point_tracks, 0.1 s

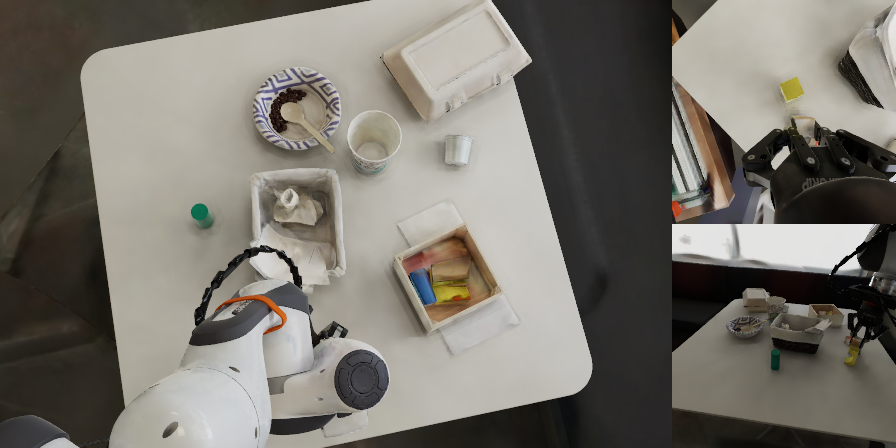R -46 216 1246, -22 11 97, 52 -83 21, 31. Camera 1311, 0 -24 -97
0: (322.6, 366.1, 1.129)
1: (298.5, 375.0, 1.240)
2: (315.6, 347.1, 1.251)

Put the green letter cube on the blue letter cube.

0: (321.8, 367.3, 1.128)
1: (293.6, 382.2, 1.237)
2: (319.1, 341.7, 1.252)
